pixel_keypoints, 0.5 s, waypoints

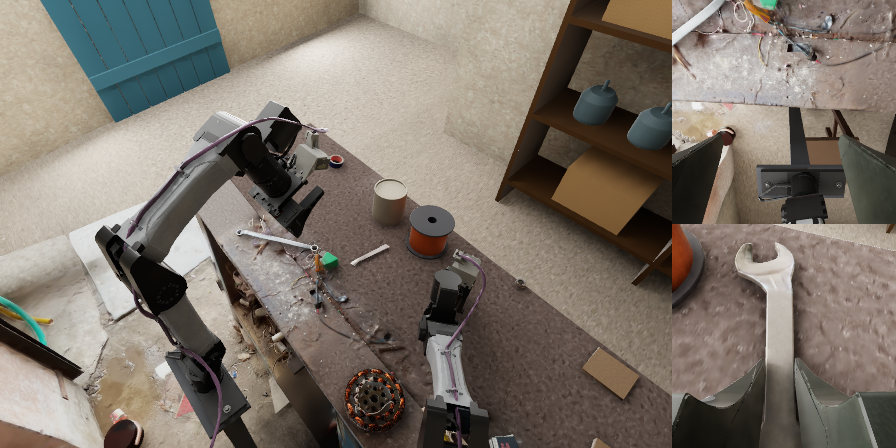R 321 165 1000, 55 -38 75, 82 41 -39, 21. L -104 -11 788, 34 41 84, 64 55 -53, 87. Camera 845, 0 -70 -72

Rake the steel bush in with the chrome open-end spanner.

R611659447624618450632624457 L421450500
